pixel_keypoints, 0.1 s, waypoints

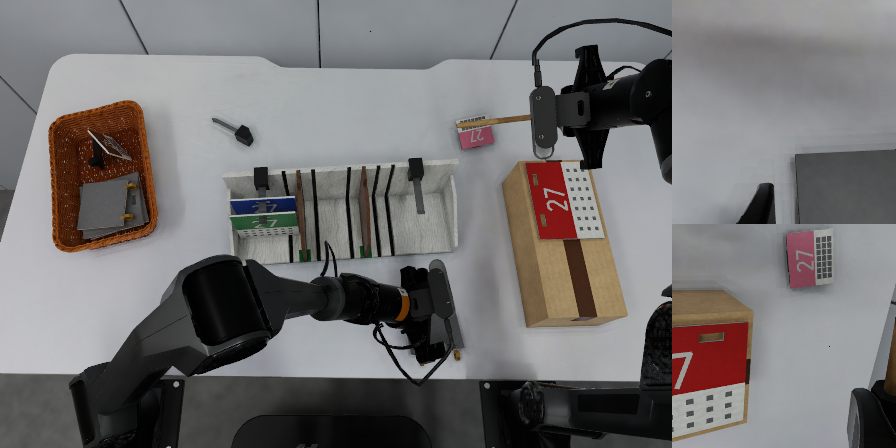R 329 -162 703, -6 -14 99, -12 -98 -14, 16. L 184 162 830, 71 22 66, 13 89 -44, 99. Camera 877, 1 -37 -93

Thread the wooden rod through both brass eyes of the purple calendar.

R773323501722346500722325503 L561639508611700510594598511
